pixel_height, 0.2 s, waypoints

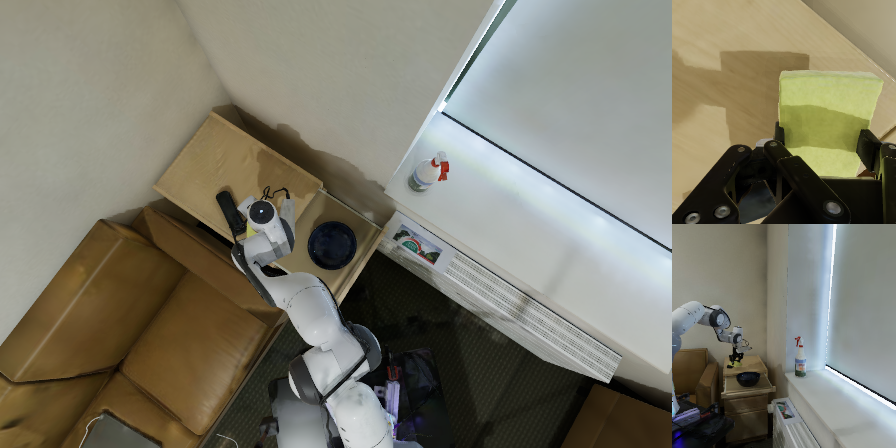R -252 1309 194, -15 99 2, 0 2 -100, 62. Camera 1373, 1 99 16, 100 -1 0

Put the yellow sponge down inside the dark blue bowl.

R266232077497499500459
